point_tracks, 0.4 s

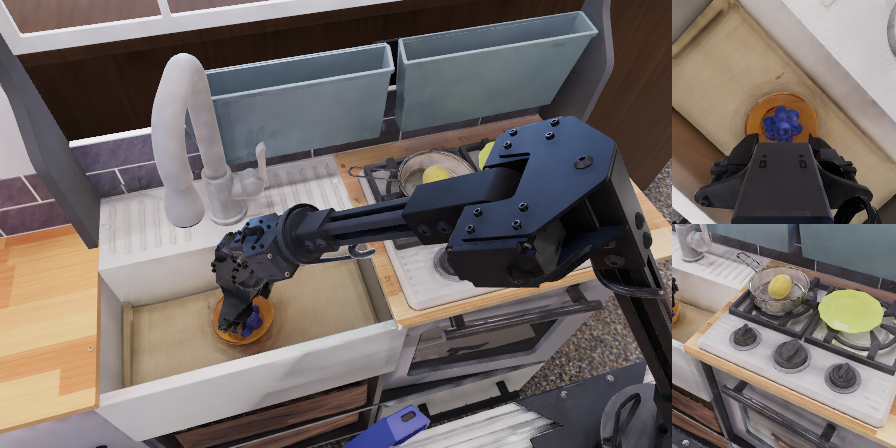R -108 100 586, -19 50 84, 50 -69 52, 48. Camera 482, 1 -60 -80
0: (251.7, 262.8, 0.485)
1: (230.6, 328.0, 0.569)
2: (263.6, 284.5, 0.604)

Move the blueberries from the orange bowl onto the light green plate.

0: (249.5, 273.5, 0.496)
1: (227.6, 333.9, 0.580)
2: (260.3, 290.9, 0.615)
